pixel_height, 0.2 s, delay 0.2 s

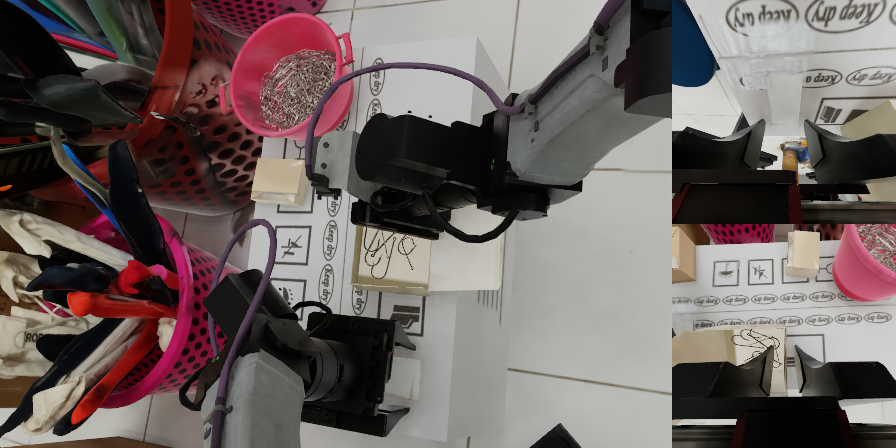R -266 664 196, -82 57 10, 12 -1 99, 32. L -276 683 8, -6 100 -1, 15 2 99, 61. Camera 697, -45 86 24, 89 46 0

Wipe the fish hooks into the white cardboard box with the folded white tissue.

R371195079501501505500 L385379052500500499501
